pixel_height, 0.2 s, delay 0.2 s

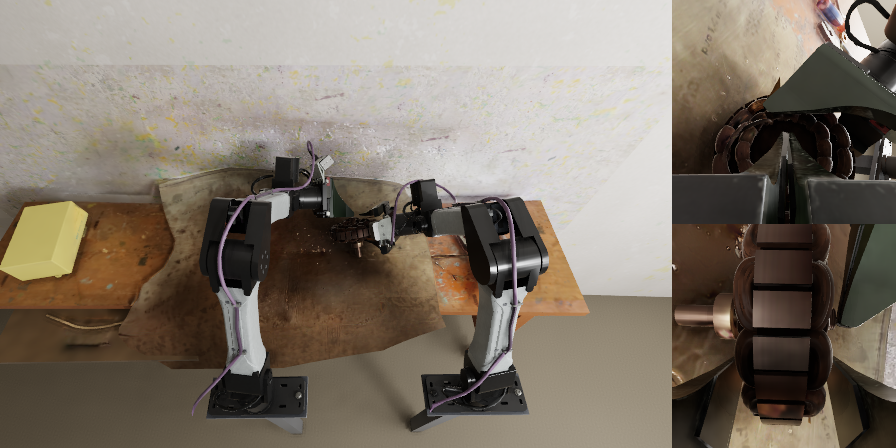R 63 788 531, -92 38 11, -19 -67 72, 66. L 19 741 549, 90 34 25, 43 -72 -54, 0. Camera 834, -2 82 57, 100 2 0

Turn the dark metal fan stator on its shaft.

R366227046500500500501 L349210095503501499500
